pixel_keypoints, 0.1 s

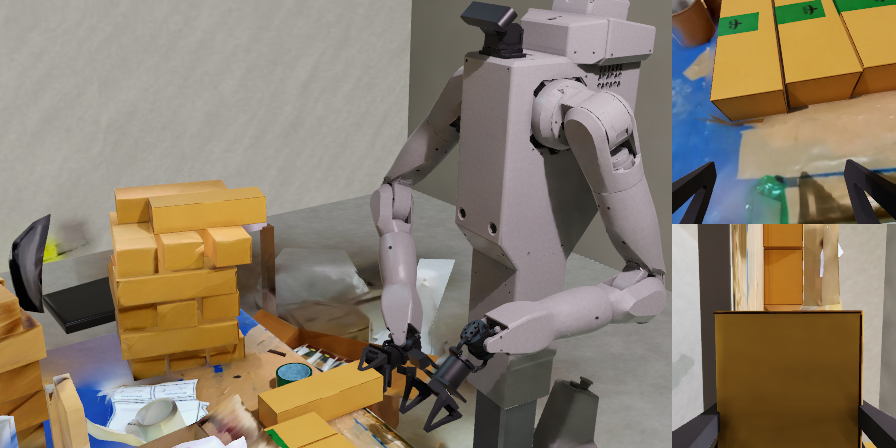R 61 380 1934, -57 30 -77, -1 -93 -36, 63. L 165 396 1640, -66 73 -18, -44 -18 88, 89. Base. Head -8 46. Camera 1060, 0 -94 -34

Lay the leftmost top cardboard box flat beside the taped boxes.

R547706498521750495521723501 L616720500 B500500500
